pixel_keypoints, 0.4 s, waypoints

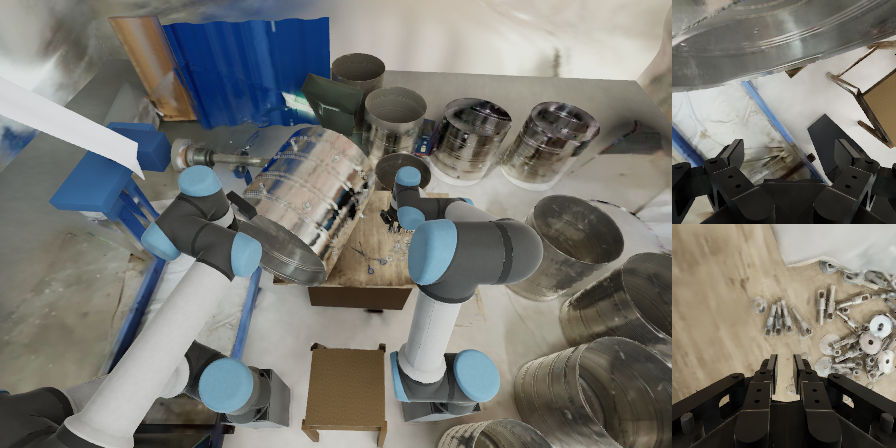R 228 16 1208, 1 57 82, 95 26 -19, 16. L -282 75 876, 0 57 82, 76 53 -37, 85. Camera 1070, 0 -57 -82

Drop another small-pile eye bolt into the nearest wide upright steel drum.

R559488538552513534558516536 L388504500
